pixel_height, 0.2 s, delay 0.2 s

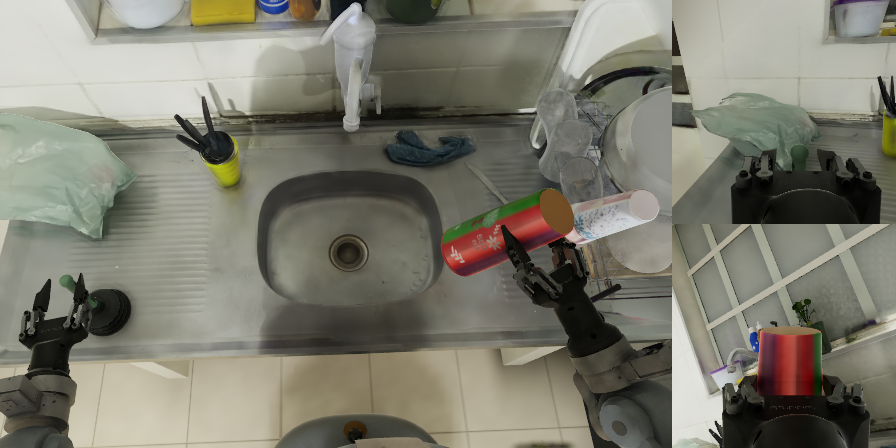R 265 629 286, -45 -18 88, 80 37 48, 73. L -455 782 247, -21 28 94, 98 2 21, 50. Camera 955, 0 91 41, 100 0 0

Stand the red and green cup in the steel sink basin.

R496218308490500514489 L075268210500502490515
